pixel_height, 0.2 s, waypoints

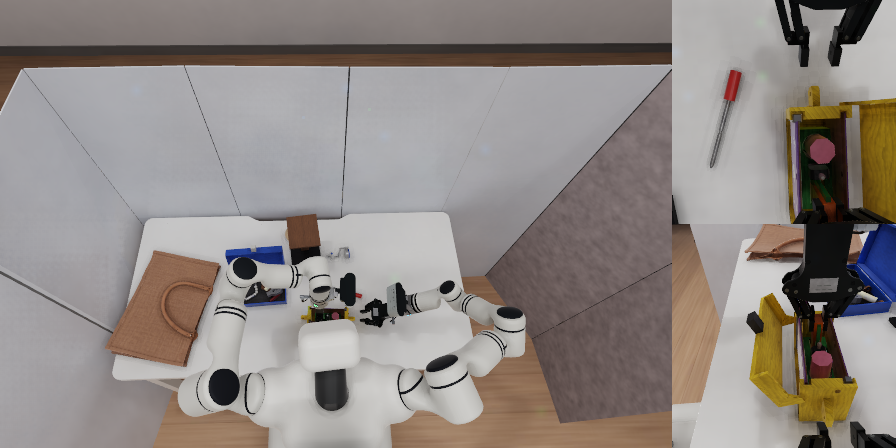R 117 1314 384, -72 69 2, 3 0 100, 24. L -29 1306 387, -2 100 0, -3 0 -100, 12. Camera 1395, 2 87 49, 100 -2 0

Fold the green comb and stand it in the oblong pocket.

R364316081500500500501 L320315079500500500488
